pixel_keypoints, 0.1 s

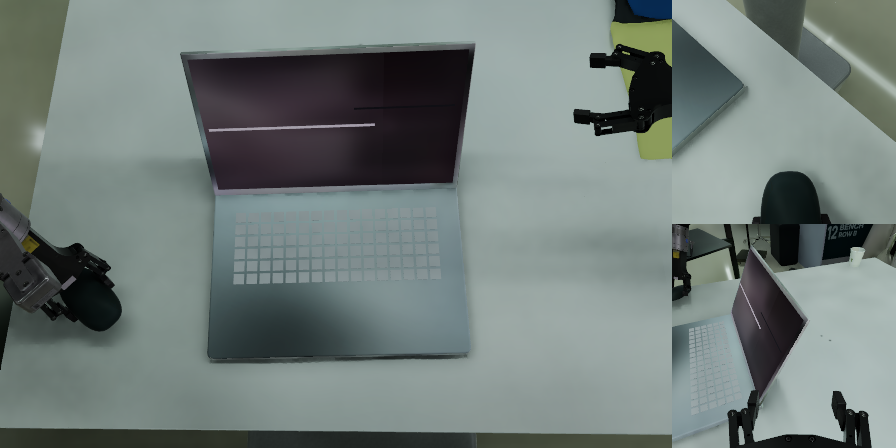R 293 -153 699, -85 -18 49, 36 -89 30, 70. L -338 96 836, 37 60 71, -69 69 -22, 57. Camera 864, -4 -33 -94

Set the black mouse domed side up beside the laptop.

R869311500747351499766249501 L185524486230629489271573487
